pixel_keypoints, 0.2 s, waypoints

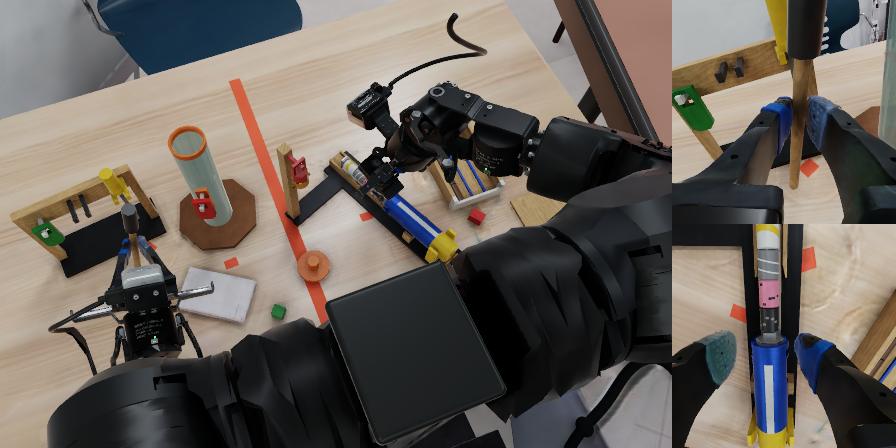R 72 -67 825, -21 26 94, 72 -61 33, 38. L -258 23 729, -30 -87 38, 92 -17 35, 9. Camera 798, 0 -42 -91

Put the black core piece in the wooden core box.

R576382499536446500561414498 L307653505293521500277527505
